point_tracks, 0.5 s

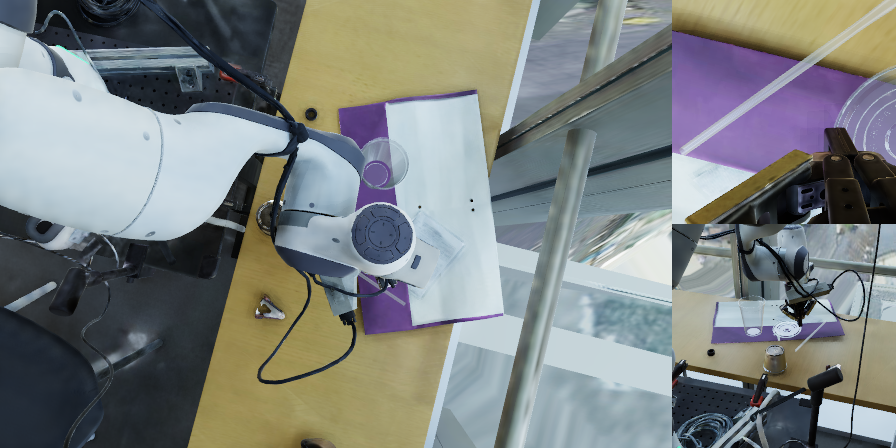R 75 61 814, 6 15 99, -35 -92 16, 3. Camera 867, 0 -4 -100
0: (376.8, 250.4, 0.696)
1: (376.9, 261.4, 0.812)
2: (372.6, 250.4, 0.816)

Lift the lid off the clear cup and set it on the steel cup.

0: (368.2, 249.9, 0.663)
1: (368.4, 260.1, 0.780)
2: (365.0, 249.8, 0.783)
